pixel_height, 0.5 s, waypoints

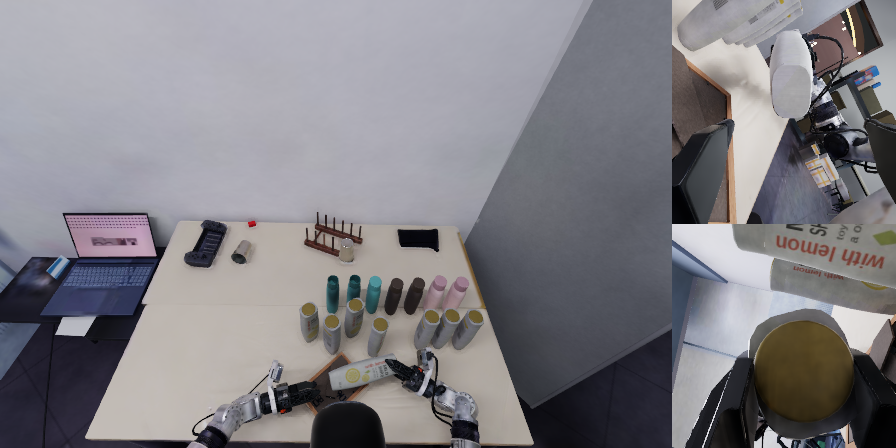R 156 881 323, -87 -18 46, -7 97 25, 39. L -41 883 259, 96 1 28, 15 -87 -48, 75. Camera 1009, 1 72 69, 100 -2 0

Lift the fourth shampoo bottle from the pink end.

R387363131501499502476 L315389126500500500501
